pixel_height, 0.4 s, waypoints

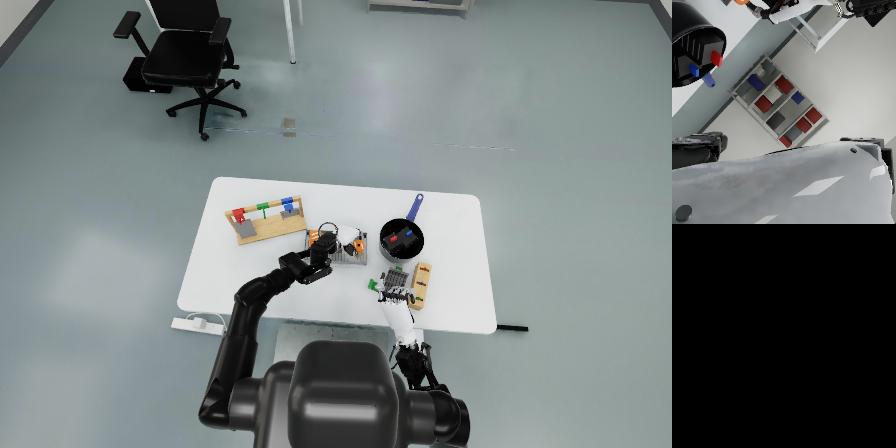R 181 879 247, -6 27 96, -70 -70 15, 85, tips -50 84 194, -50 197 178, -63 128 153, -84 130 144, -104 131 134. L 104 1110 440, 64 74 -21, 31 0 95, 45, tips 39 119 193, 42 188 193, 56 130 159, 76 134 150, 96 137 141. Camera 1147, 2 90 43, 100 -2 0

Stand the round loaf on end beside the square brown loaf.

R394280268500500500504t500500500i500499501 L358248028500500500455t500499500i500500500
